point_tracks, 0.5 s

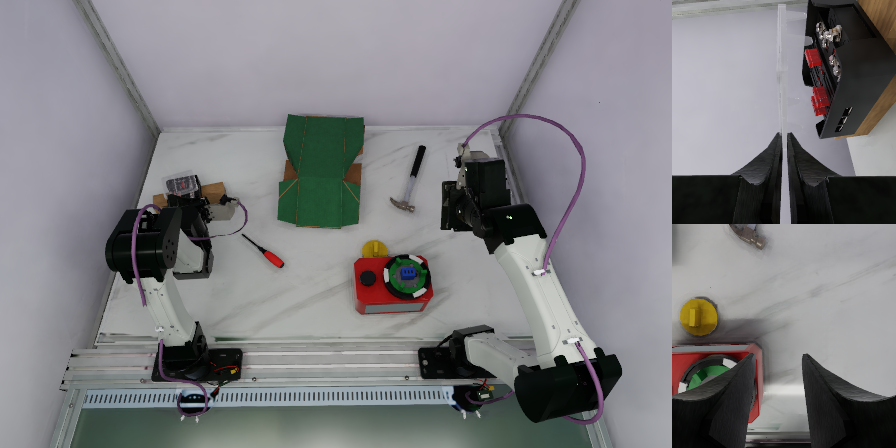R 260 -18 859, -1 -22 98, 100 -2 1, 40. L -432 -70 1035, -37 -72 59, 2 62 78, 5. Camera 960, 0 -51 -86
0: (472.8, 228.5, 0.742)
1: (440.0, 216.2, 0.858)
2: (466.9, 215.7, 0.859)
10: (180.5, 230.8, 0.965)
11: (176.0, 201.0, 1.045)
12: (172.8, 194.7, 1.025)

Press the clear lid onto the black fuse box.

0: (472.9, 228.5, 0.742)
1: (439.9, 216.3, 0.859)
2: (467.0, 215.7, 0.859)
10: (173.4, 229.3, 0.965)
11: (174.9, 198.9, 1.048)
12: (172.3, 193.7, 1.033)
